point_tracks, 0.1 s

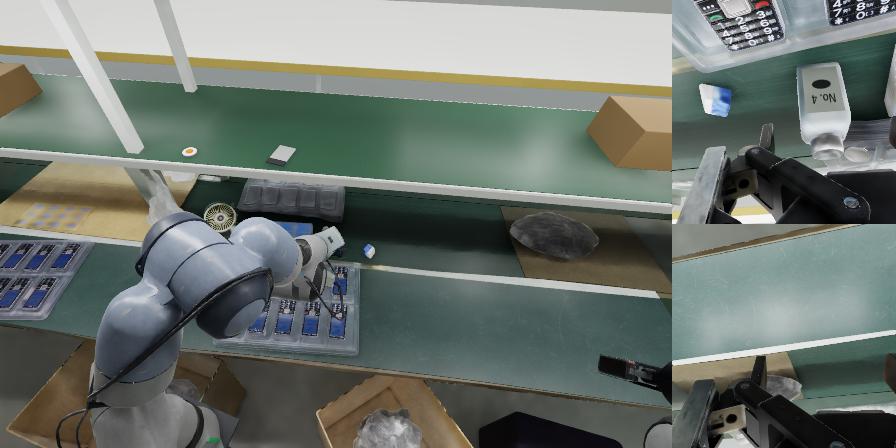R 532 269 564, 15 26 95, -95 -23 21, 88. L -25 83 1104, 20 4 98, -95 -23 20, 88. Camera 987, 2 -67 -75
0: (690.1, 388.1, 0.449)
1: (663.0, 381.9, 0.552)
2: (594.7, 362.2, 0.575)
10: (320.6, 248.8, 0.986)
11: (314.7, 243.7, 1.114)
12: (343.3, 251.2, 1.093)

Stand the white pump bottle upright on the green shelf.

10: (320.9, 247.2, 0.996)
11: (314.0, 241.2, 1.123)
12: (342.7, 248.0, 1.105)
